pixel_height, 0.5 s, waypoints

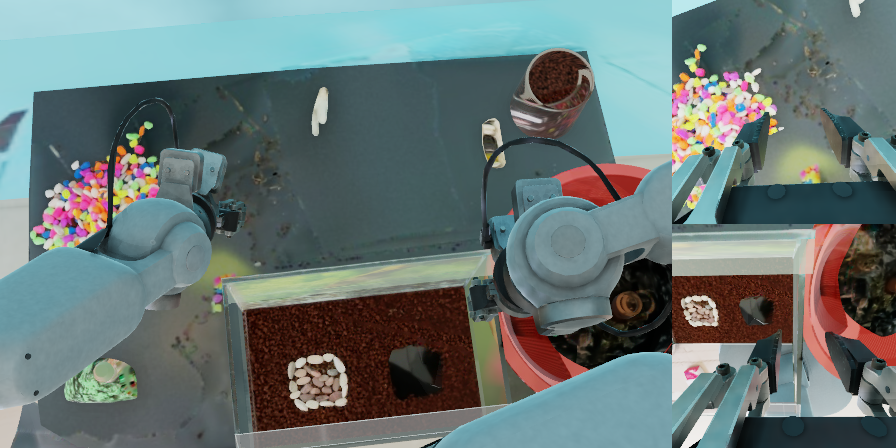R 182 1113 174, 1 100 -4, 99 0 12, 40. L -153 1244 334, 6 93 37, 98 0 -18, 44. Camera 1338, 0 97 24, 100 0 0

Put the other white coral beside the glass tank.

R501313225500500500501 L318107050497496500501
